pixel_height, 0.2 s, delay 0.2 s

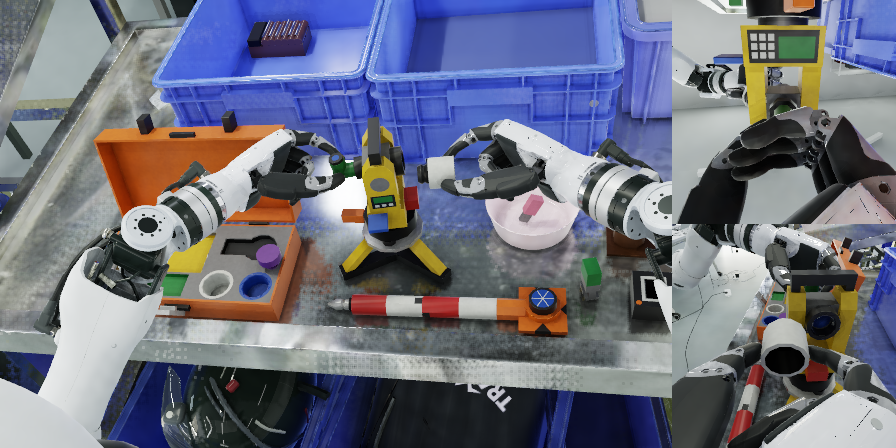R 18 539 557, -97 24 7, 7 -1 100, 32, tips 14 99 191, 12 160 201, -3 112 149, -21 118 147, -39 122 154. L -104 552 601, 100 -6 -1, 1 0 100, 23, tips 74 111 180, 67 161 185, 66 116 142, 83 113 134, 100 129 128. Camera 721, -14 72 67, 98 19 0

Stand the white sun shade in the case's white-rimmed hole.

R394237177499511498468i500500500 L311177179500503492507t500500500i500499500
